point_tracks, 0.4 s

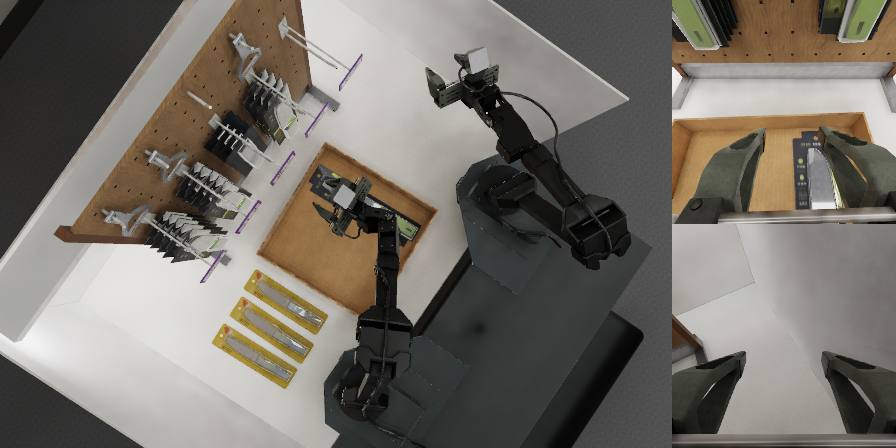R 247 -362 1184, -41 -69 60, 89 -44 11, 68. L -29 -72 1283, -71 -36 61, 51 -86 8, 53. Camera 1436, 0 -5 -100
0: (474.0, 94.2, 1.113)
1: (427.1, 73.7, 1.179)
2: (460.7, 58.1, 1.189)
10: (359.8, 211.9, 1.210)
11: (331.7, 182.5, 1.286)
12: (316.5, 207.7, 1.280)

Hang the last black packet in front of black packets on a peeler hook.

0: (474.0, 94.2, 1.113)
1: (427.0, 73.8, 1.179)
2: (460.6, 58.2, 1.189)
10: (368.2, 206.7, 1.230)
11: (346.2, 181.2, 1.322)
12: (331.1, 206.1, 1.318)
